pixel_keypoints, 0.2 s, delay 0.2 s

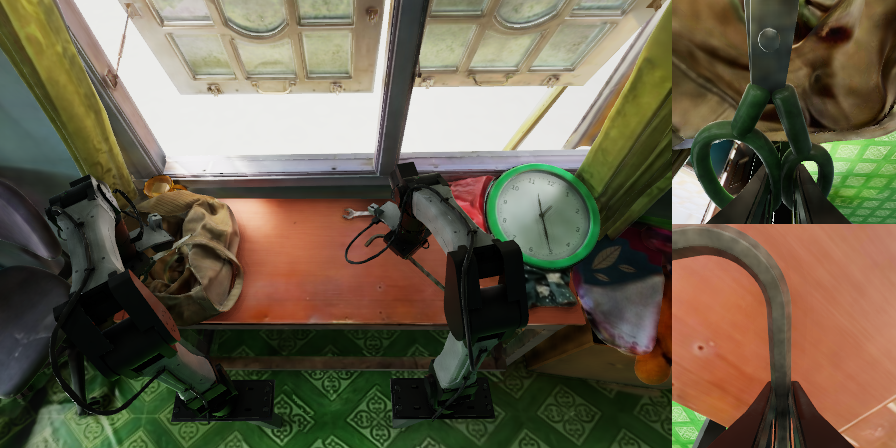R 161 65 907, 2 51 86, 75 -58 33, 11. L -428 111 807, -15 62 77, 76 57 -30, 17. Camera 894, -2 -51 -86

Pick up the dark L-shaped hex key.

R579488493566531498573526491 L315505500331557508324551499
